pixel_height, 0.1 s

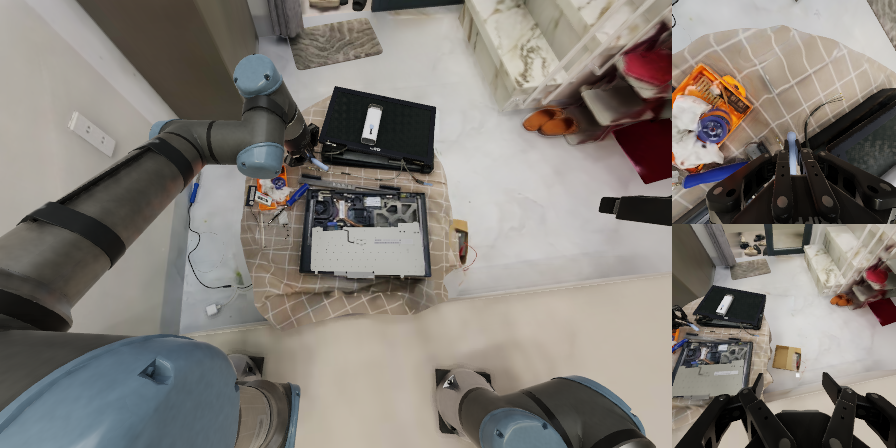R 400 303 124, 3 88 48, 100 -1 -6, 88. L -94 589 405, 16 98 15, 58 -22 78, 13. Camera 628, -3 95 32, 100 3 0

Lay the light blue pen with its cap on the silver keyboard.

L308155055501500500487
